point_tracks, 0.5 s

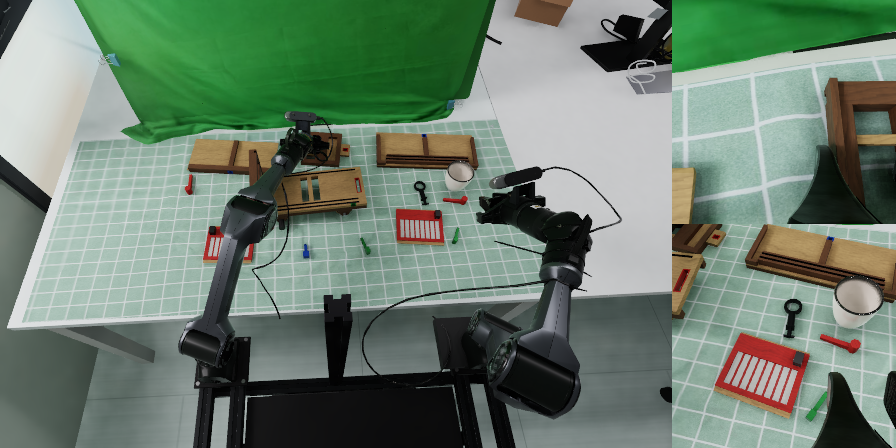R 340 -52 845, -22 -31 93, 96 -26 14, 25. L -87 -250 1192, 6 -22 97, 100 9 -4, 38. Camera 951, 1 -48 -88
0: (527.7, 215.9, 0.734)
1: (481.4, 202.8, 0.842)
2: (499.9, 197.7, 0.848)
10: (302.4, 143.9, 1.075)
11: (317.1, 144.1, 1.191)
12: (298.6, 142.7, 1.193)

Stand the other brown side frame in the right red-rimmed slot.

0: (527.7, 216.0, 0.734)
1: (481.3, 202.9, 0.842)
2: (499.9, 197.8, 0.848)
10: (301.2, 144.6, 1.080)
11: (315.9, 145.4, 1.196)
12: (296.9, 144.3, 1.198)
